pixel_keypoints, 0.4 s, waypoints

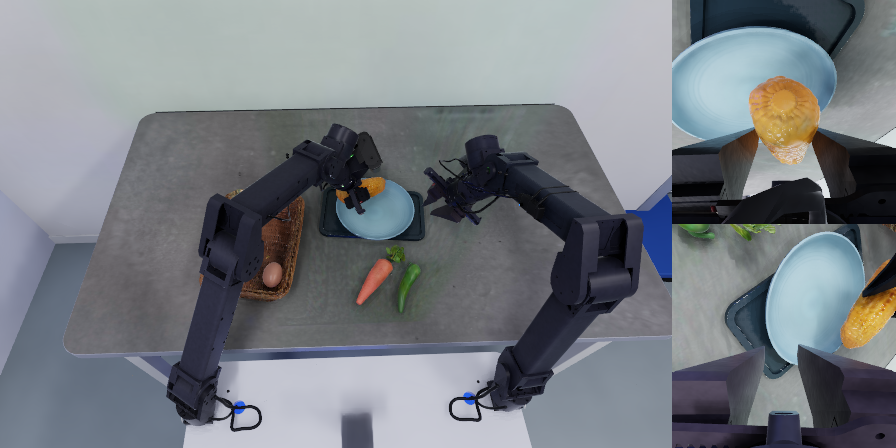R 215 -39 940, -48 24 84, -71 -67 -21, 26. L 61 -86 997, 45 17 87, -31 -89 34, 45. Camera 877, 0 -56 -83

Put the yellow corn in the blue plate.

R631451500599485500586465500 L516447551531456541535466557
